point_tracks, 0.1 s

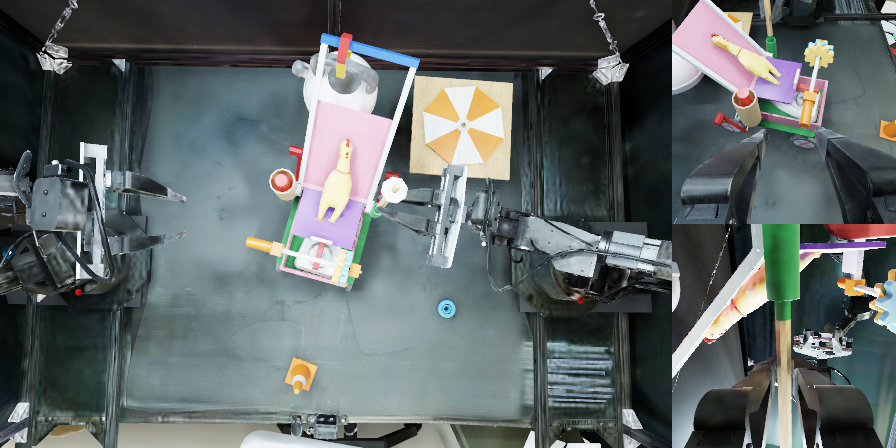R 72 -29 609, -98 -20 -3, -20 97 -11, 9. L -203 -9 521, 86 5 51, 0 100 -9, 36. Camera 855, 2 -8 -100
0: (463.2, 220.7, 0.612)
1: (386.6, 195.0, 0.610)
2: (383.0, 214.0, 0.607)
10: (63.0, 211.2, 0.460)
11: (175.4, 239.1, 0.518)
12: (176.9, 195.2, 0.523)

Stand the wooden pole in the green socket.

0: (462.0, 220.6, 0.624)
1: (386.2, 197.9, 0.625)
2: (383.6, 210.6, 0.623)
10: (62.9, 211.4, 0.460)
11: (175.3, 239.3, 0.518)
12: (176.9, 195.2, 0.523)
